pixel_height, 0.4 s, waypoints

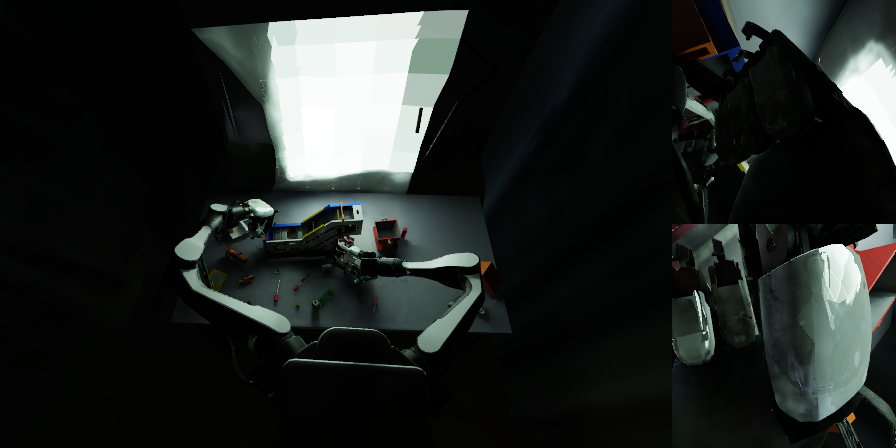R 60 1157 625, -38 19 91, -26 -96 9, 0, tips 31 83 69, 33 58 72, 27 73 8, 43 70 -3, 56 69 -17. L -246 1117 662, 35 84 -41, 50 20 84, 0, tips 28 -81 75, 28 -54 76, 22 -72 16, 38 -71 6, 54 -70 -5. Camera 1221, 1 84 54, 100 -2 0

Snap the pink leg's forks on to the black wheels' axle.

R349256086499493489511t500502501i500498501 L265235101499501501500t500499500i500500500
